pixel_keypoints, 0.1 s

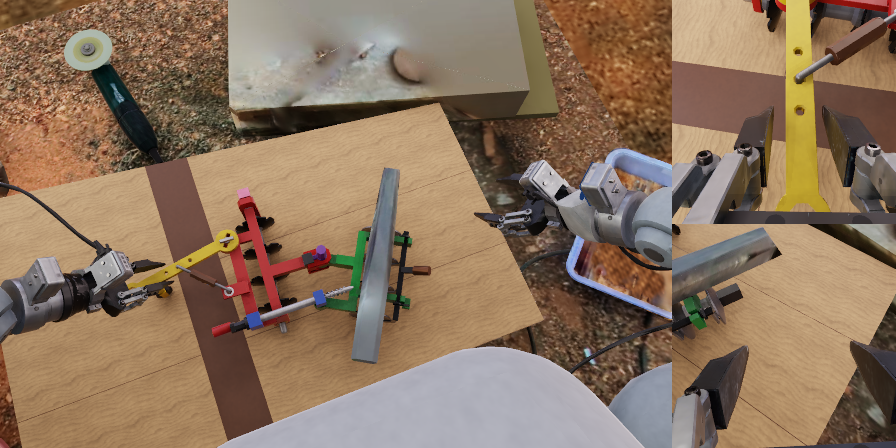R 247 -42 1004, -58 -15 80, 56 -78 27, 69. L -282 82 1023, 62 -12 78, 50 82 -27, 32. Camera 1213, 0 -32 -95

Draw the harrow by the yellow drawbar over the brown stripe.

R716476500638496499667428501 L262597502332583506326568497
